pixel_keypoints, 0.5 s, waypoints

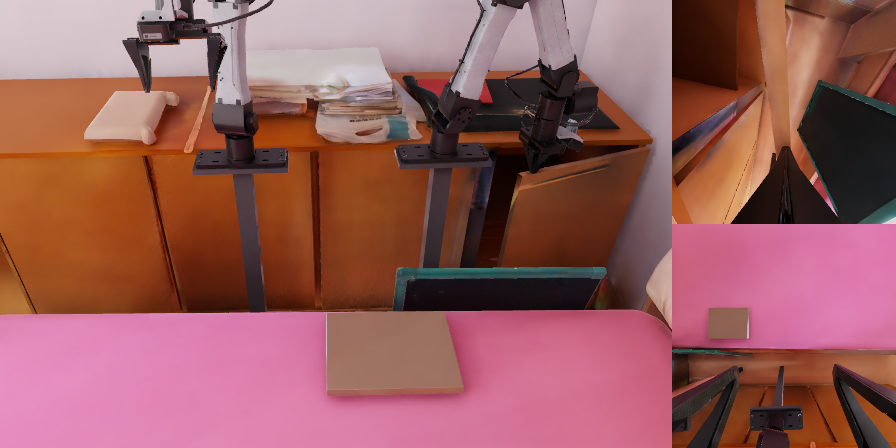R -243 -220 888, 3 99 16, -100 4 -3, 98. L 486 -137 1396, -2 79 61, 28 59 -76, 0. Camera 855, 0 -80 -59

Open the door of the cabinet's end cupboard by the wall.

R339169500 L729377464719446466713440465
